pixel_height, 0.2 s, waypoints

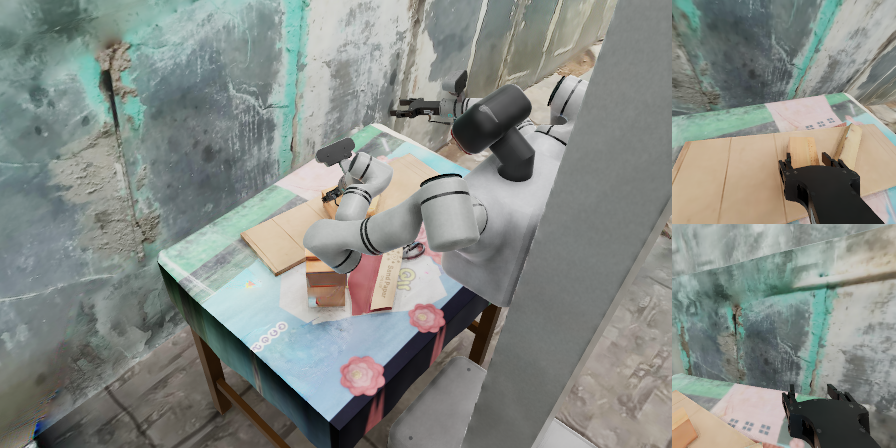R 191 855 1412, -85 27 46, 48 2 87, 64. L 7 944 1119, -19 75 64, 89 -15 44, 63. Camera 1040, 0 69 73, 100 0 0

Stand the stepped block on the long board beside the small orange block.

L335187133502500498501
